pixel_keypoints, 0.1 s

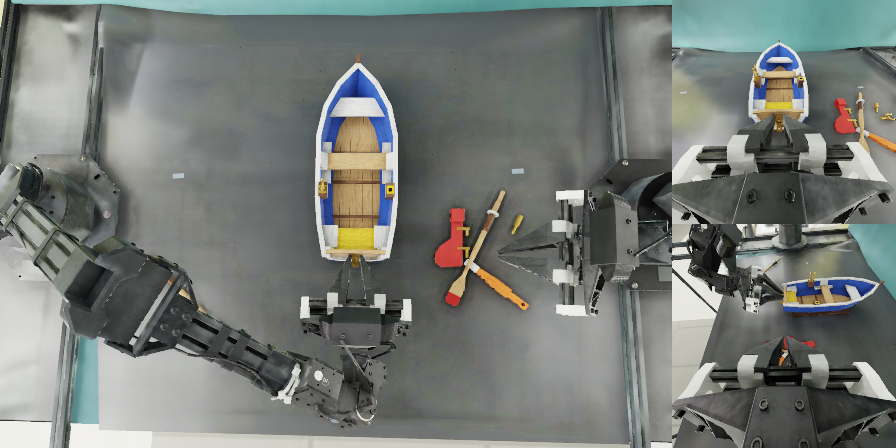R 224 41 673, -83 5 56, 7 -98 19, 3. L 29 58 750, 3 -86 51, 100 2 -3, 10. Camera 816, -3 -18 -98

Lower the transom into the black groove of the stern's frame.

R770539504668575496669513509 L519678501534559500505558500
